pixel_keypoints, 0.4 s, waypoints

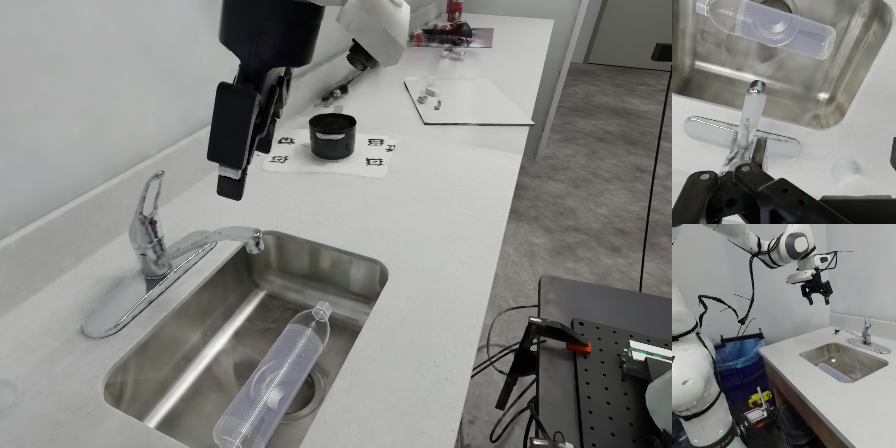R -84 -48 406, -25 77 58, -14 57 -81, 88. Camera 460, 0 -82 -57

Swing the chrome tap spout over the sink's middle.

done
